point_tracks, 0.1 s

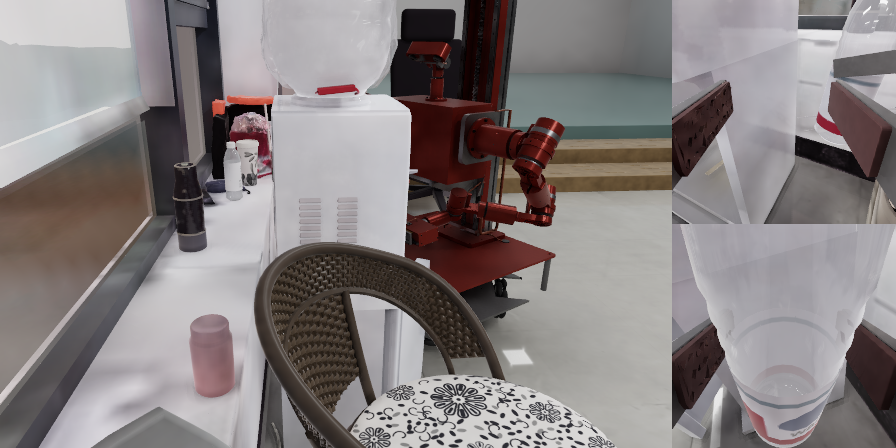R -34 59 1547, -14 58 -80, -96 11 24, 60. L 119 52 1526, -86 28 -42, -50 -29 82, 59. Camera 969, 0 -94 -34
0: (330.4, 220.6, 1.643)
1: (337.5, 242.4, 1.537)
2: (311.9, 245.0, 1.557)
10: (408.5, 229.9, 1.577)
11: (368.8, 237.3, 1.558)
12: (383.7, 245.7, 1.494)

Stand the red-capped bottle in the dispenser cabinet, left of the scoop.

0: (335.0, 235.0, 1.639)
1: (348.8, 258.7, 1.544)
2: (328.1, 261.2, 1.543)
10: (409.0, 230.4, 1.579)
11: (369.3, 237.7, 1.561)
12: (384.0, 246.1, 1.497)
